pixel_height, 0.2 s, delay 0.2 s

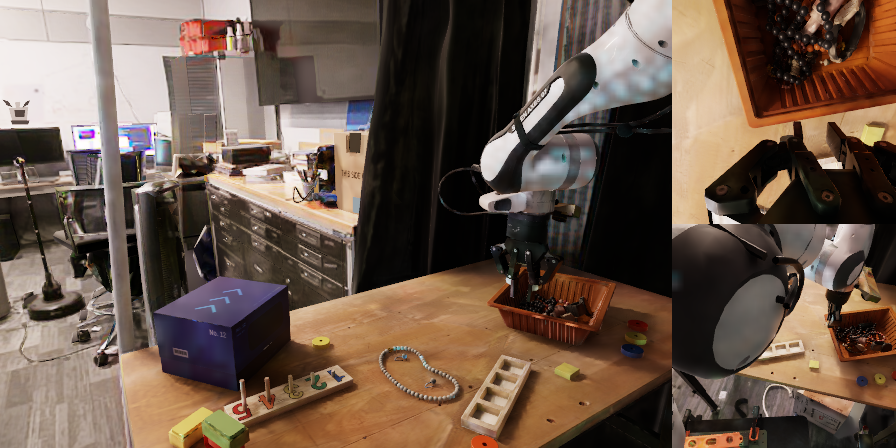R 361 361 818, 1 100 -1, 66 -1 -75, 25. Camera 466, -1 25 97, 100 3 0

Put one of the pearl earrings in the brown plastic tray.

R500304105501503501501
